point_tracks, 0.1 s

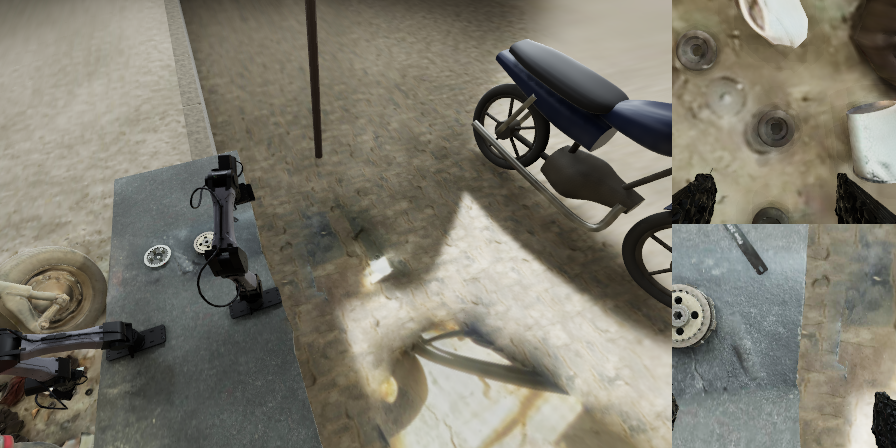R -372 -82 1227, -16 20 97, 93 -29 22, 94. L -1057 648 1315, -44 52 73, 6 -79 61, 59. Camera 1509, 0 -59 -81
0: (231.0, 192.3, 1.111)
1: (220.2, 206.1, 1.215)
2: (250.8, 197.6, 1.239)
10: (65.5, 381.6, 1.228)
11: (75.4, 376.2, 1.339)
12: (64.5, 398.0, 1.291)

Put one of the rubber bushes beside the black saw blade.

10: (65.1, 381.4, 1.229)
11: (74.9, 375.3, 1.341)
12: (64.1, 396.7, 1.295)
